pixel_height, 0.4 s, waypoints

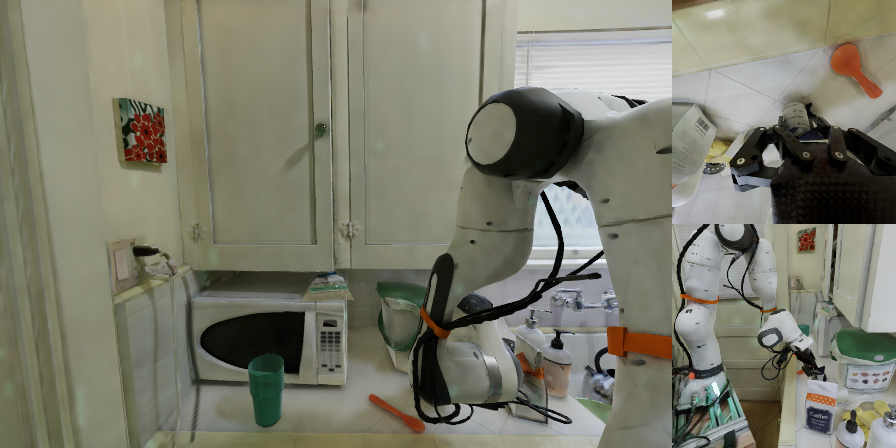R 258 500 646, 1 87 50, -98 -10 19, 64. Camera 552, 0 11 99, 100 1 0

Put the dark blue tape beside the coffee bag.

R470385058501521503460
